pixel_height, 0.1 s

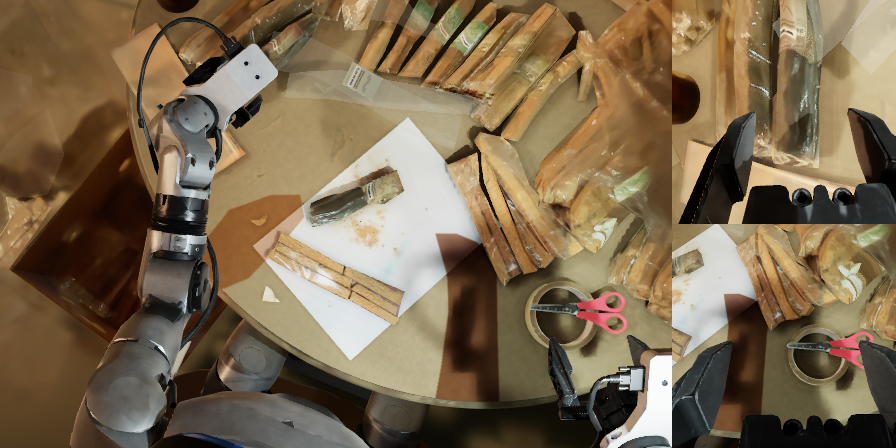R 281 666 -9, -6 61 79, 100 7 1, 84. L -133 784 351, 28 69 67, 66 37 -66, 61. Camera 858, 0 98 19, 100 0 0

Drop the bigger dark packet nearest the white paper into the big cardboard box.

R594345192 L242086054500500500501
